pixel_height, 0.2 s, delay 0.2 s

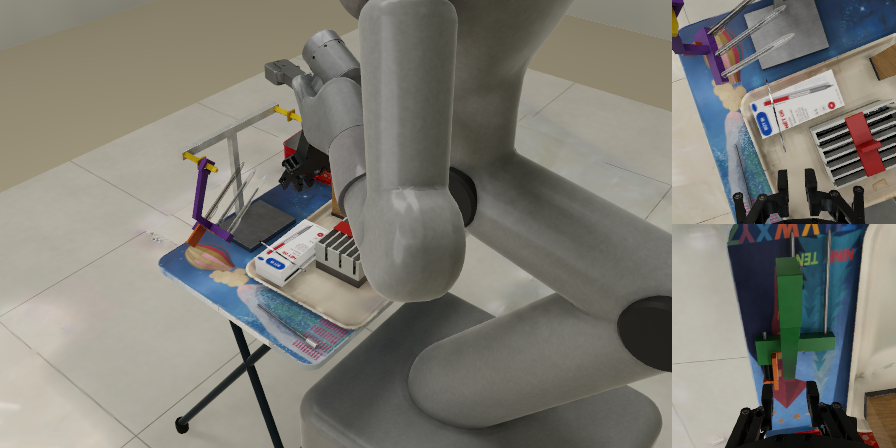R 220 780 1261, -5 100 3, -67 -1 -74, 28. L -56 636 955, -22 93 30, 82 1 57, 14. Camera 860, 0 61 80, 100 0 0

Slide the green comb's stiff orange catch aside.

R442169052500500499472 L304181224500500500499
